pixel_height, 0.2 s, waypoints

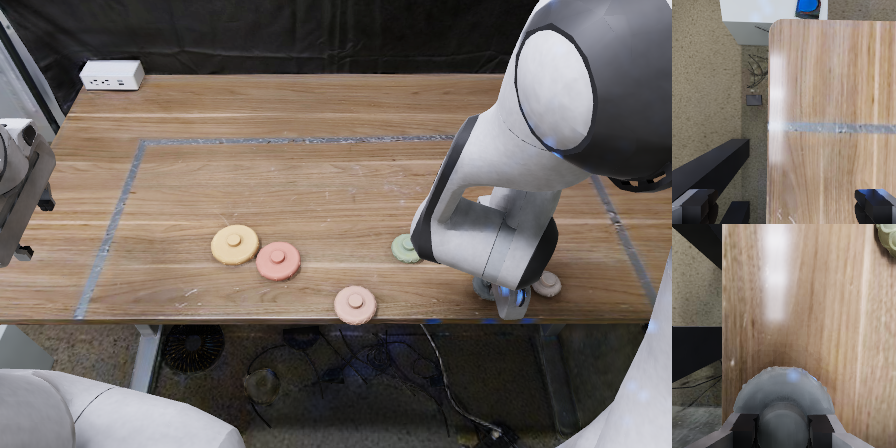R 278 733 451, 5 100 1, -3 -1 100, 26. L -441 558 432, 0 100 0, -2 0 100, 77. Camera 781, 0 79 62, 100 0 0

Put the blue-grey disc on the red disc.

R469274083499502506474 L035227224500500500501
